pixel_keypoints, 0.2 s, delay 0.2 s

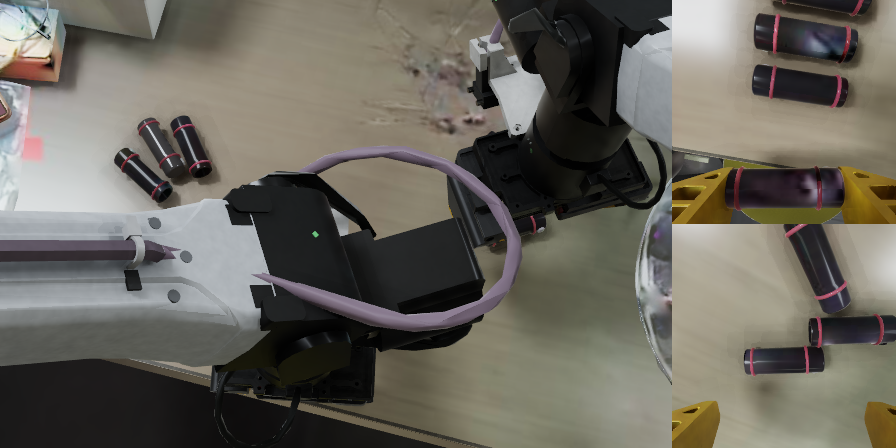R 149 -11 716, -2 37 93, 95 -27 13, 75. L -30 96 672, -5 25 97, 100 7 4, 50. Camera 703, 4 -40 -92

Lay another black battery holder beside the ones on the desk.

R733366501635501498742451502 L450682513500703511414680517
